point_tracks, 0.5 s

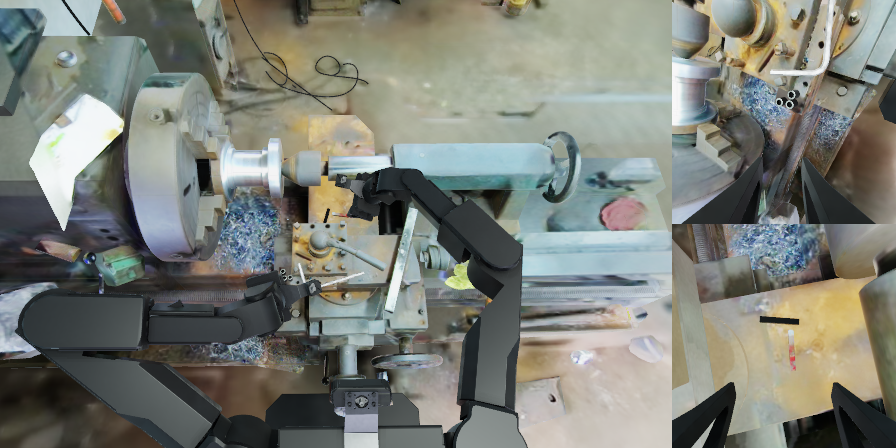R 47 -57 1229, -48 22 85, 19 -92 35, 70. L -130 138 975, 2 -12 99, 28 95 11, 28. Camera 2188, 1 -42 -91
0: (378.0, 190.3, 1.127)
1: (350.3, 218.2, 1.214)
2: (356.1, 188.3, 1.245)
10: (266.1, 304.7, 0.856)
11: (278.7, 298.6, 0.978)
12: (272.2, 277.7, 0.973)

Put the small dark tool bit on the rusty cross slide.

0: (407.8, 178.4, 1.051)
1: (375.1, 208.7, 1.136)
2: (379.9, 176.1, 1.166)
10: (250.7, 308.5, 0.830)
11: (265.1, 300.8, 0.952)
12: (257.7, 279.5, 0.946)
